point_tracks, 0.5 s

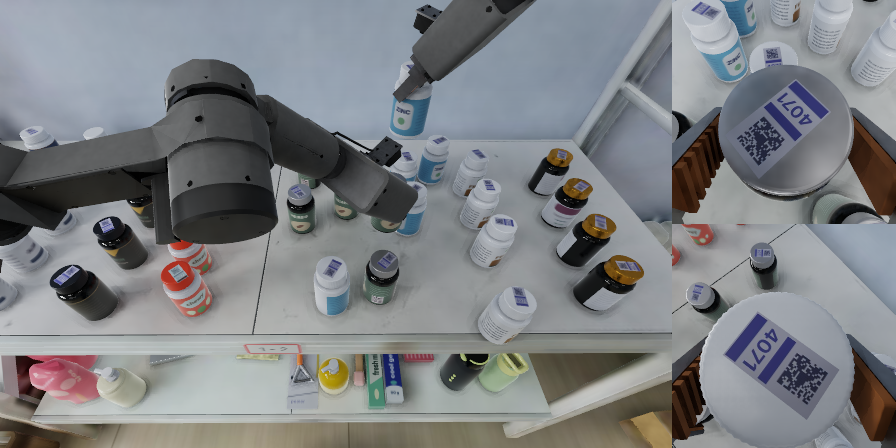R 106 -189 432, -44 27 86, 64 -58 51, 50. L 77 -47 456, 55 12 83, 64 57 -51, 49. Base. Head 0 49. Camera 453, 0 -66 -75
0: (490.0, 8.5, 0.329)
1: (400.4, 93.6, 0.414)
2: (427.1, 74.8, 0.450)
10: (346.1, 169.2, 0.356)
11: (408.2, 204.4, 0.438)
12: (373.2, 179.2, 0.473)
base: (0.000, 0.000, 0.000)
head: (-0.001, 0.852)

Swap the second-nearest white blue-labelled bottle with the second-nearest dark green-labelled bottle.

0: (492.5, 7.7, 0.329)
1: (405.4, 90.8, 0.418)
2: (426.7, 75.8, 0.446)
10: (365.4, 178.1, 0.364)
11: (421.4, 211.5, 0.446)
12: (393.0, 189.1, 0.477)
head: (0.000, 0.850)
